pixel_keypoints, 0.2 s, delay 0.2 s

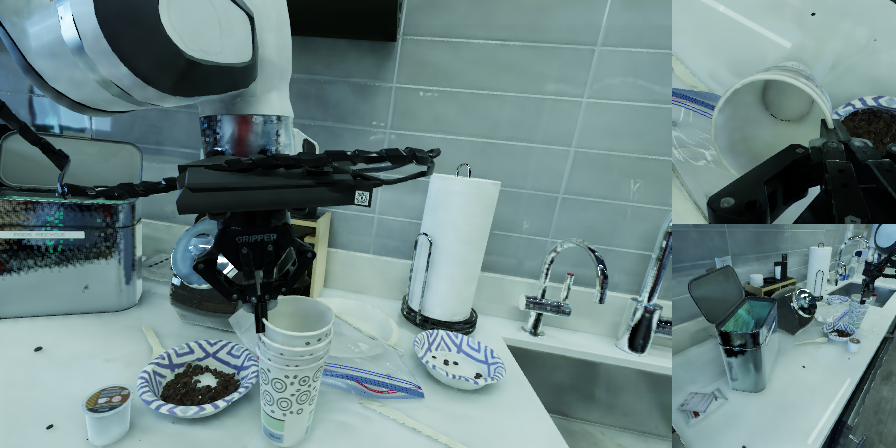R -85 107 372, 0 97 25, -95 8 -29, 2. Camera 341, 11 -97 -20

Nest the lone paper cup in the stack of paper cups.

R417486494433640492417644496
